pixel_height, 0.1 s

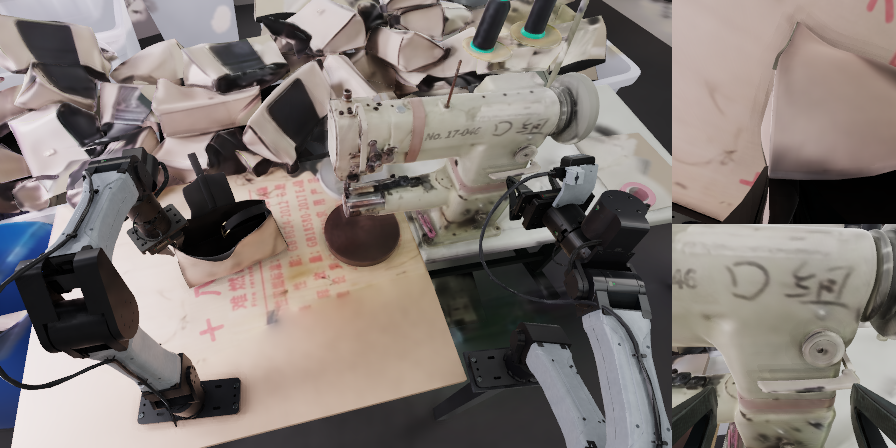R 350 553 450, -17 17 97, 99 1 17, 79. L -365 719 407, 0 100 -1, 73 1 68, 15. Camera 850, -2 84 54, 100 2 0

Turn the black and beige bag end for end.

R532180297500500500501 L174251128501500499485
